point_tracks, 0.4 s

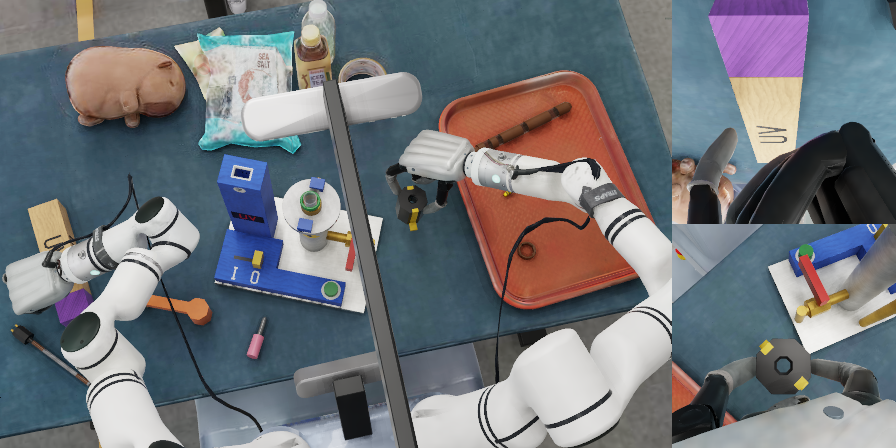R 127 -40 1375, -29 67 69, -82 -54 18, 44, tips 1 90 131, -12 129 152, -14 79 83, -30 81 74, -49 81 77. L -472 81 1377, -18 -19 97, -93 34 -11, 76, tips 9 77 137, 25 144 148, 27 71 84, 38 79 72, 51 86 60. Camera 1417, 0 -32 -95
0: (440.6, 146.1, 1.293)
1: (429.4, 209.9, 1.369)
2: (396.7, 188.9, 1.381)
3: (0.001, 0.090, 0.131)
4: (-0.012, 0.129, 0.152)
5: (-0.014, 0.079, 0.083)
6: (-0.030, 0.081, 0.074)
7: (-0.049, 0.081, 0.077)
10: (37.3, 292.4, 1.261)
11: (20.6, 283.1, 1.372)
12: (77.5, 263.0, 1.382)
13: (0.009, 0.077, 0.137)
14: (0.025, 0.144, 0.148)
15: (0.027, 0.071, 0.084)
16: (0.038, 0.079, 0.072)
17: (0.051, 0.086, 0.060)

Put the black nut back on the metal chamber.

0: (401.9, 123.9, 1.205)
1: (385.7, 187.4, 1.285)
2: (374.0, 182.0, 1.288)
10: (37.3, 292.3, 1.261)
11: (18.9, 283.7, 1.371)
12: (79.0, 262.4, 1.383)
13: (0.009, 0.078, 0.137)
14: (0.025, 0.143, 0.148)
